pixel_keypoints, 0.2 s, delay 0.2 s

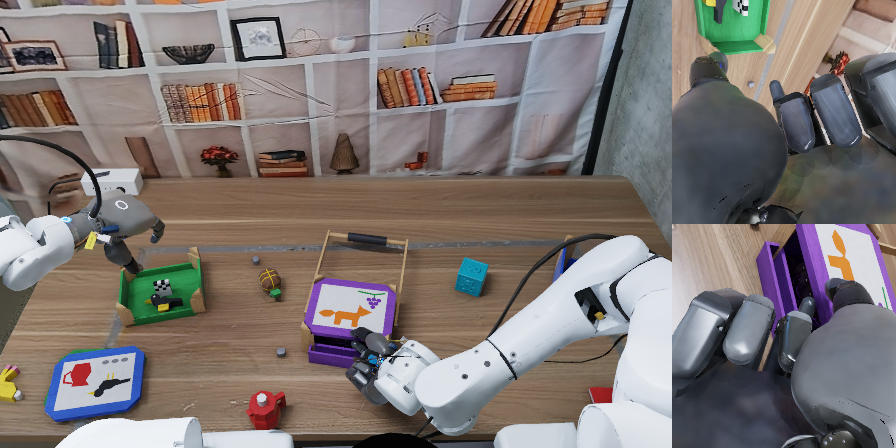R 36 216 1059, -66 -38 65, -8 -83 -56, 16, tips -57 -151 229, -55 -174 228, -28 -136 138, -7 -141 132, 7 -152 120. L -352 52 1028, -20 49 85, 25 -81 53, 50, tips -70 137 222, -70 199 222, -32 148 126, -15 158 120, 5 162 111. Camera 963, -1 -73 -68

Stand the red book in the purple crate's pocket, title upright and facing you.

R596750475548704480547681475t499502501i499497501 L302494500317517501299569498t500500500r500500500
